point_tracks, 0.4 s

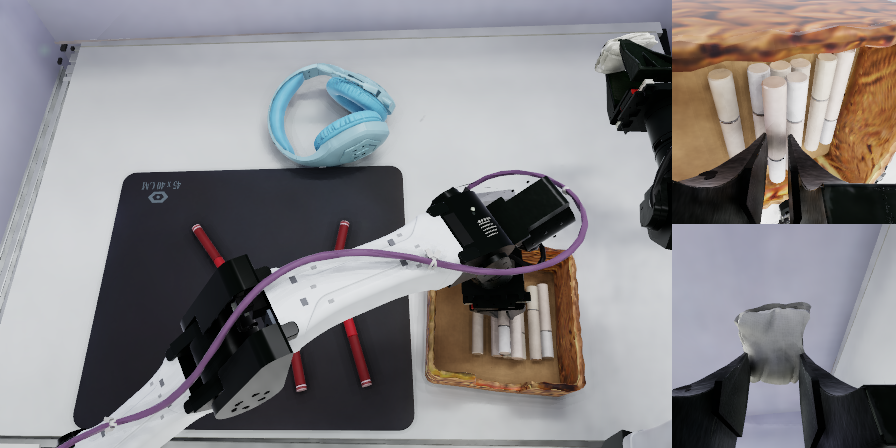R 372 -213 670, 7 -86 50, 4 50 86, 37. L 227 113 711, 41 29 87, 91 -9 -40, 15. Camera 737, -4 -44 -89
0: (645.9, 131.1, 0.610)
1: (634.7, 41.1, 0.645)
2: (615.0, 75.6, 0.695)
10: (488.6, 290.5, 0.607)
11: (515.2, 306.1, 0.704)
12: (488.9, 306.8, 0.718)

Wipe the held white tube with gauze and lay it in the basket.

0: (645.9, 131.2, 0.610)
1: (627.9, 53.1, 0.662)
2: (621.0, 65.1, 0.679)
10: (489.9, 289.8, 0.605)
11: (524.0, 305.2, 0.698)
12: (482.8, 306.5, 0.720)
